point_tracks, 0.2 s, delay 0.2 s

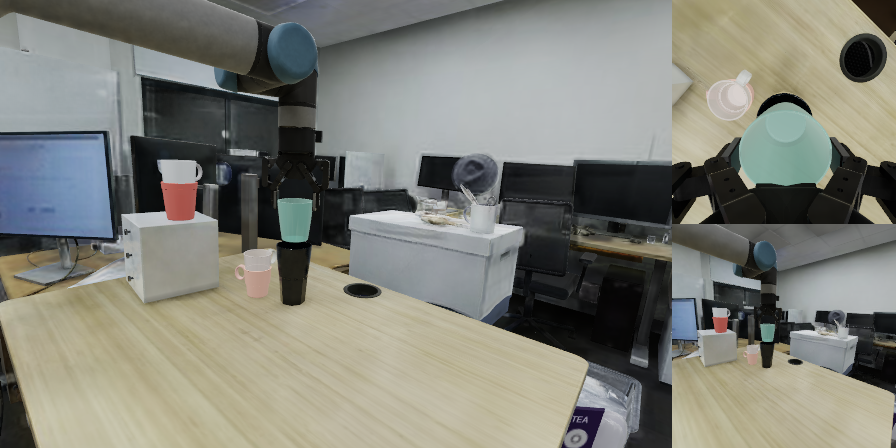R -86 -41 736, -5 98 20, 100 6 -5, 72. Camera 329, 5 -98 -20
0: (296.7, 146.1, 0.712)
1: (273.7, 203.2, 0.738)
2: (317.0, 205.6, 0.734)

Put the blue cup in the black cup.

0: (296.3, 171.2, 0.724)
1: (283.0, 227.1, 0.749)
2: (307.0, 228.5, 0.747)
